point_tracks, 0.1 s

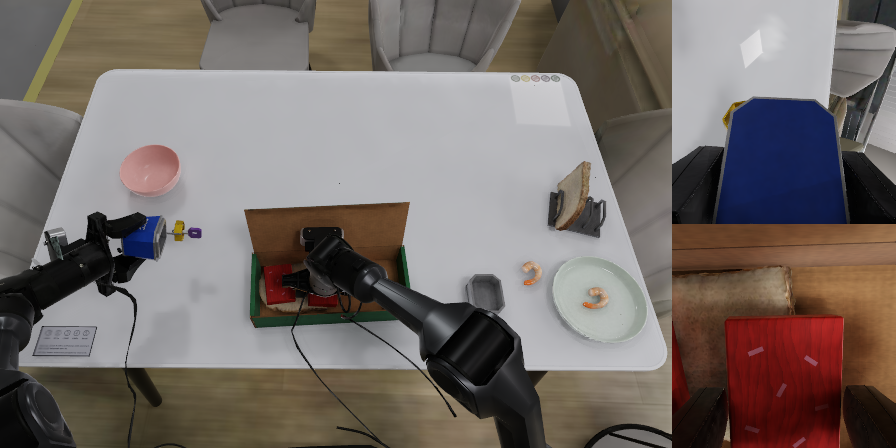R -26 128 914, -8 34 94, 100 0 9, 57. L -343 23 813, 47 -41 78, 15 -84 -53, 53. Camera 896, 1 -49 -87
0: (326.4, 275.1, 0.801)
1: (303.0, 289.9, 0.911)
2: (342.3, 289.4, 0.917)
10: (75.9, 271.0, 0.719)
11: (137.1, 219.7, 0.794)
12: (140.1, 254.5, 0.832)

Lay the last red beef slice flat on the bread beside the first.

0: (324.8, 269.0, 0.788)
1: (300.9, 282.1, 0.898)
2: (337.2, 281.7, 0.906)
10: (76.0, 271.0, 0.719)
11: (137.3, 221.5, 0.795)
12: (140.0, 252.9, 0.830)
